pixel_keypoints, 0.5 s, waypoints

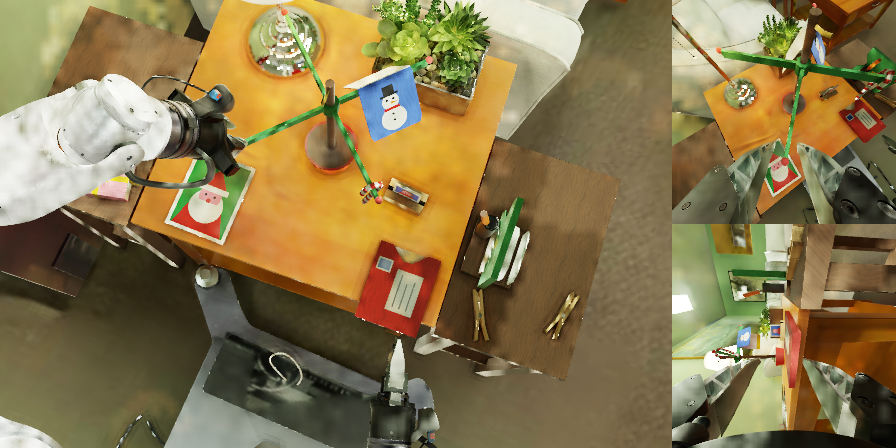R 100 224 1289, 9 -96 26, -1 26 97, 65. L -156 -135 1109, 38 -8 92, 61 78 -18, 29. Camera 1336, 0 -22 -98

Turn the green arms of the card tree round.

R552785506558679516555684497 L356367508407387507391355507
